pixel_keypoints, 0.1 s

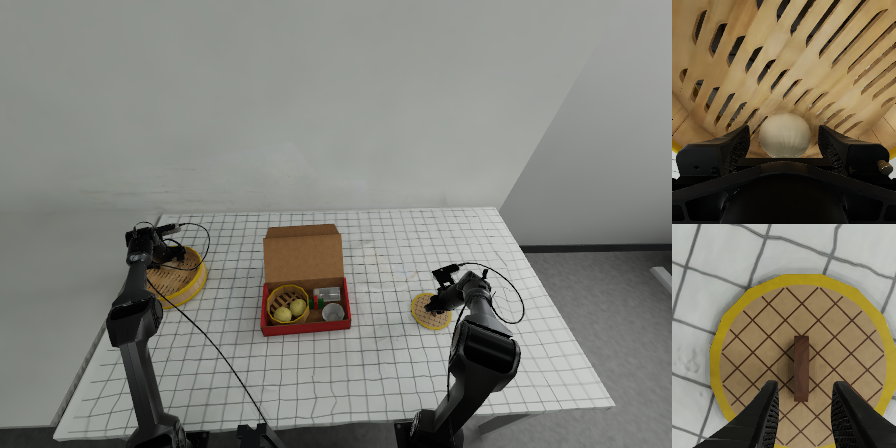R 319 259 936, -13 47 87, 93 -26 27, 27. L -586 135 1041, -13 43 89, -93 26 -26, 71. Camera 910, 2 -68 -73

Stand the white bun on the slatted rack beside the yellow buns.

R618607500593626499607617501 L322540506321564506349552506
